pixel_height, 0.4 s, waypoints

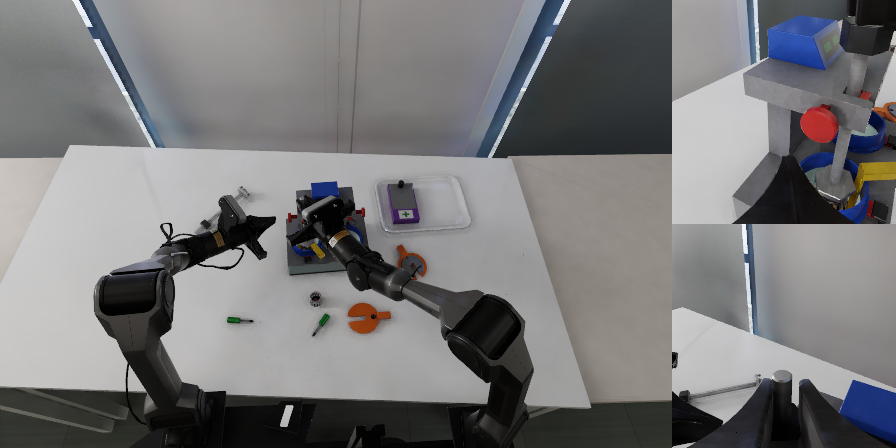R -63 721 526, -57 14 81, 82 0 58, 15. L -145 797 529, 79 25 56, 57 1 -82, 0. Camera 960, 1 84 55, 100 -1 0

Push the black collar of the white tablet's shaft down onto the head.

R305211211499499499499 L272221163
